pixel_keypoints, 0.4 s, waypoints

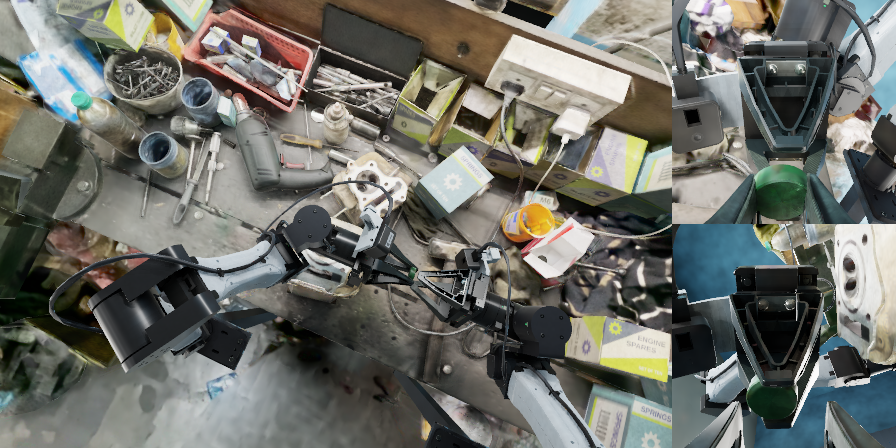R 145 97 649, -92 -38 8, -13 50 86, 40. L 120 83 650, 92 38 -7, -36 78 -51, 23. Camera 844, 0 -18 -98

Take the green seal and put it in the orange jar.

R651626498589572500578590494 L505532500568586504573562496
